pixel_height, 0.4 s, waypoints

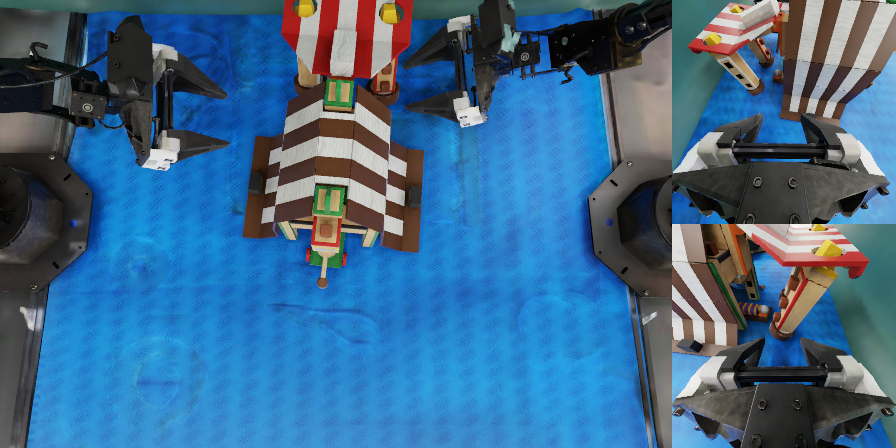R 122 644 350, -91 41 -2, -3 -2 100, 61. L -160 584 268, 82 57 8, 9 0 -100, 62. Camera 678, 0 98 20, 100 0 0

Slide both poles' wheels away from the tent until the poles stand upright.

R415083035499502501501 L234087080499508489501
